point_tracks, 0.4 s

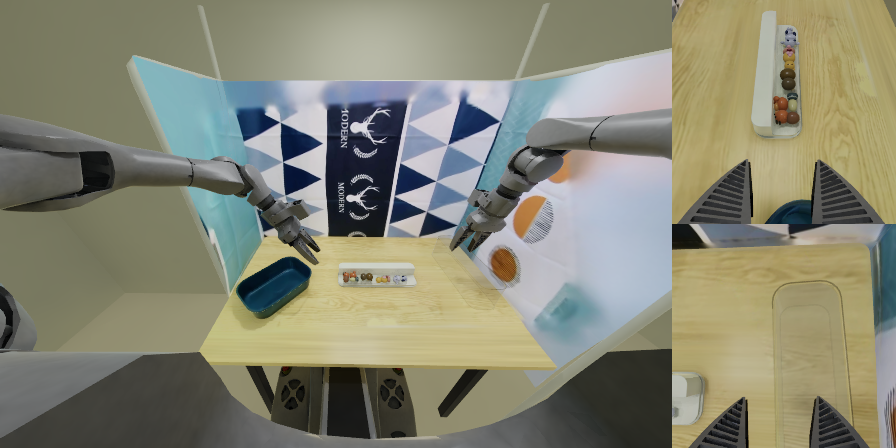R 469 88 700, -8 73 68, 100 6 5, 61. L -74 113 688, 56 72 42, -1 51 -86, 59. Base. Camera 578, 0 -86 -51
0: (481.3, 224.0, 0.619)
1: (451.4, 247.1, 0.698)
2: (472.3, 248.1, 0.702)
10: (294.3, 232.2, 0.637)
11: (314.5, 262.5, 0.653)
12: (316.7, 248.3, 0.722)
base: (0.000, 0.000, 0.000)

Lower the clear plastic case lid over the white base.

0: (486.3, 225.1, 0.628)
1: (450.4, 248.4, 0.708)
2: (486.5, 247.6, 0.713)
10: (294.3, 232.2, 0.637)
11: (314.5, 262.6, 0.653)
12: (316.6, 248.3, 0.722)
